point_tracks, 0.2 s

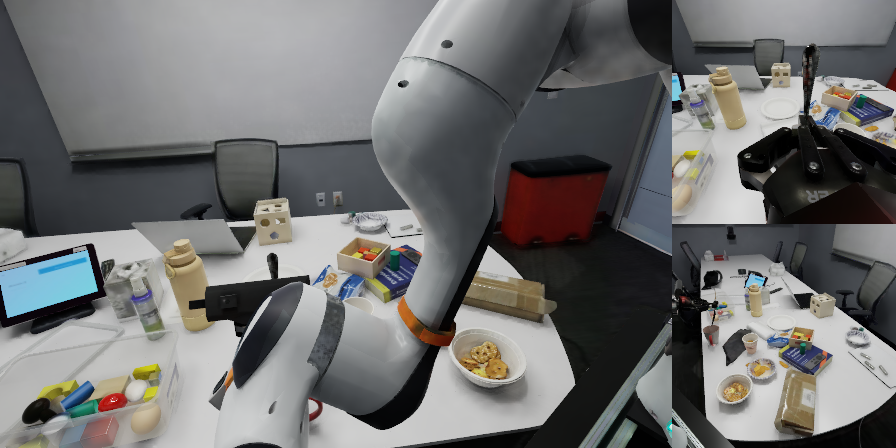R -106 145 594, -13 -17 98, 99 -9 12, 7. Camera 630, -7 -90 -42
0: (274.0, 337.1, 0.477)
1: (270.1, 304.6, 0.593)
2: (284.8, 302.9, 0.596)

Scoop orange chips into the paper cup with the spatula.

0: (267.3, 344.6, 0.474)
1: (266.5, 308.0, 0.589)
2: (277.9, 306.7, 0.592)
